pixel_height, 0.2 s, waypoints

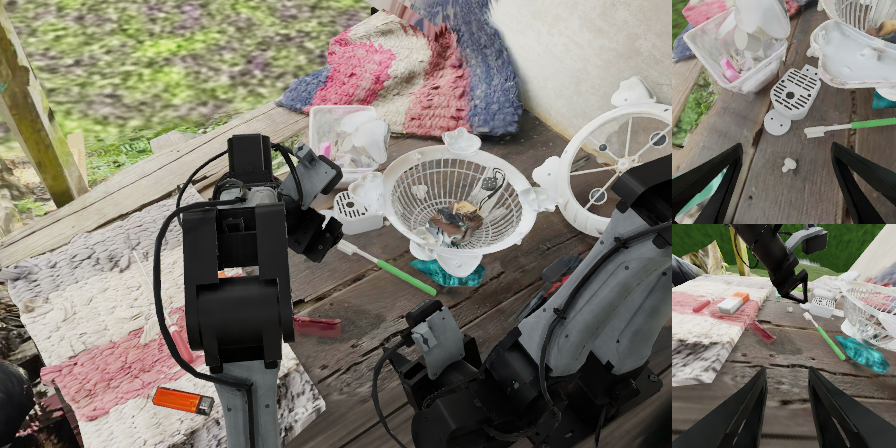R 79 821 508, -54 35 76, 79 -10 61, 44. L -44 834 737, 42 71 57, 75 8 -65, 93. Camera 896, -1 75 66, 100 1 0

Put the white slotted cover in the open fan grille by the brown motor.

R404345074500500500501 L325215064500513497501
